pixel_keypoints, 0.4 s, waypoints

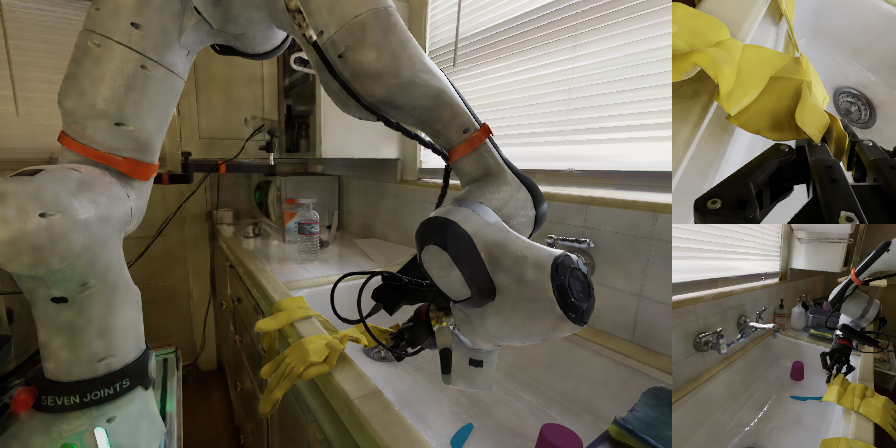R 105 201 608, -35 41 84, 73 -44 52, 12. Camera 518, 0 -98 -19

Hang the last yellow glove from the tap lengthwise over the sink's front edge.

R600651514556672516563662506
